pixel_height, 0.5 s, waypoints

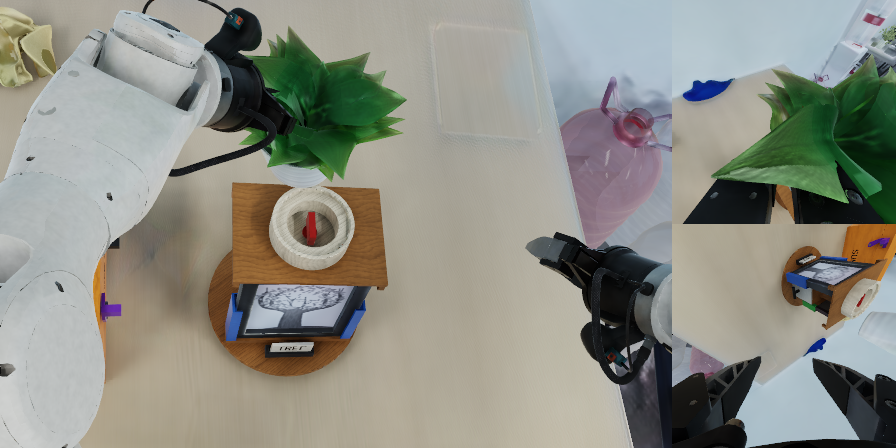R 420 852 439, -34 74 58, -85 -51 15, 66. L 74 798 575, 51 70 50, 81 -18 -56, 4. Camera 1170, 17 87 47, 98 -19 0

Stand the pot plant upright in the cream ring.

R556257318500500500501 L297146367488521514496
